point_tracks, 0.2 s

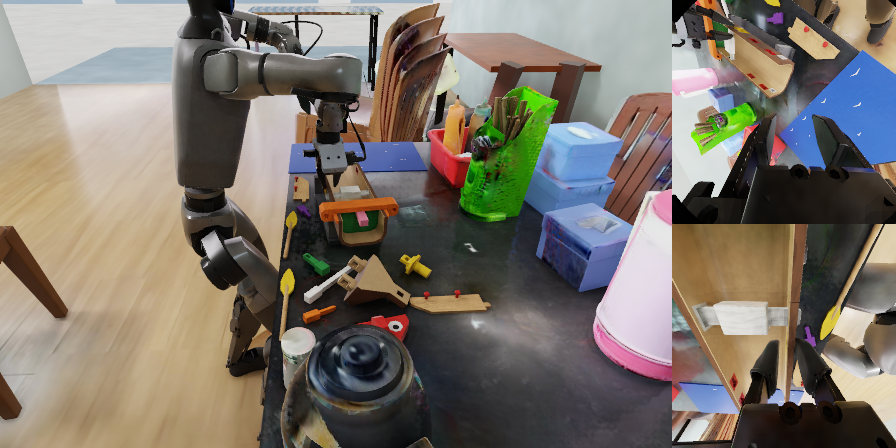R -14 -87 919, 2 84 55, -98 11 -14, 18. L -65 -309 1109, 35 94 1, -46 16 88, 40. Camera 519, 0 -84 -54
0: (328.1, 132.1, 0.854)
1: (338.1, 183.5, 0.922)
2: (321.0, 185.2, 0.917)
10: (295.7, 64.6, 1.107)
11: (307.0, 111.7, 1.135)
12: (316.2, 102.6, 1.082)

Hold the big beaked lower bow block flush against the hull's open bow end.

0: (326.9, 122.2, 0.840)
1: (335.8, 175.8, 0.907)
2: (318.1, 176.9, 0.901)
10: (295.7, 64.6, 1.107)
11: (306.9, 111.8, 1.135)
12: (316.2, 102.6, 1.082)
